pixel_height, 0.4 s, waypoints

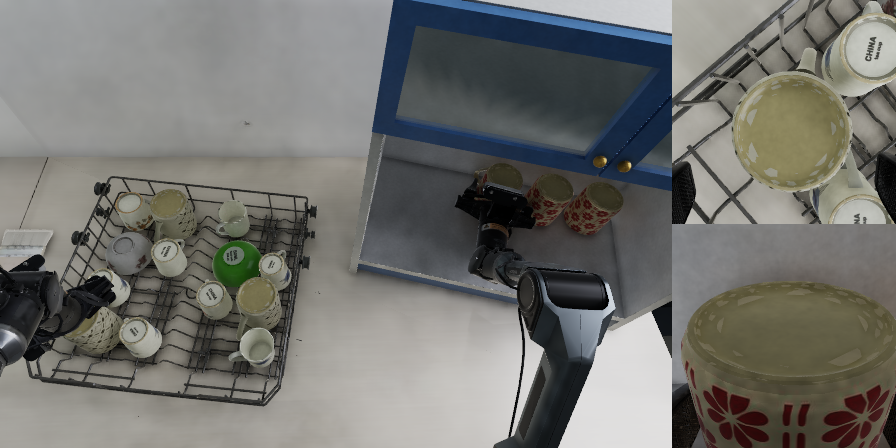R 391 759 558, 32 20 93, 95 1 -32, 95. L -416 734 240, -23 96 16, 68 3 73, 99. Camera 871, 4 85 52, 100 -4 0

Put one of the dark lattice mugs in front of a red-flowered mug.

R495202111496500501501 L083320093503501503501
